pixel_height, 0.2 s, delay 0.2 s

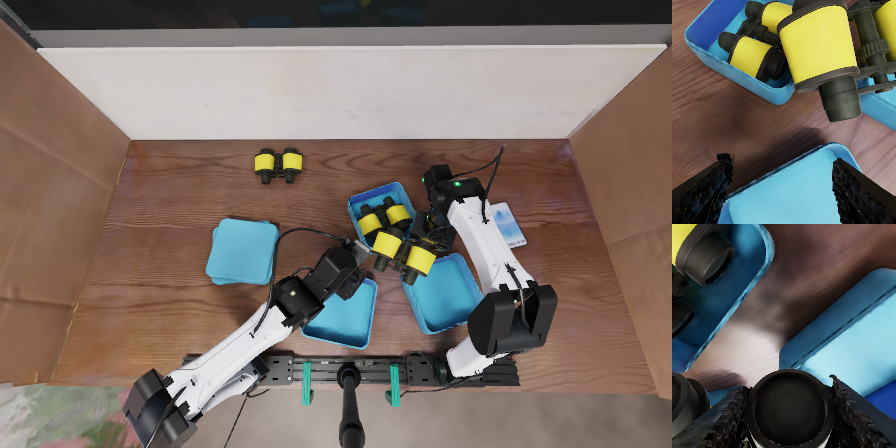R 231 756 254, -2 100 -8, 90 -2 -43, 48. L 29 725 184, 43 76 50, 76 -1 -65, 58. Camera 898, -1 93 38, 100 1 0

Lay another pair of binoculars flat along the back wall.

R413239136495522504457 L348261154491502508500
